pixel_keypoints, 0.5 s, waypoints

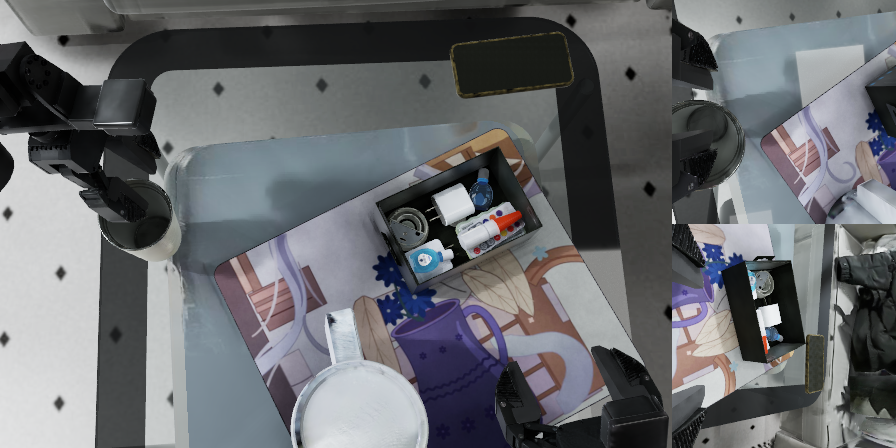R 232 135 903, -15 -63 77, 98 -17 5, 82. L -223 -45 973, 37 36 86, -14 93 -33, 37. Camera 1065, 0 -24 -97

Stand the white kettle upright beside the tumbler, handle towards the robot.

L262349423318472427339398429
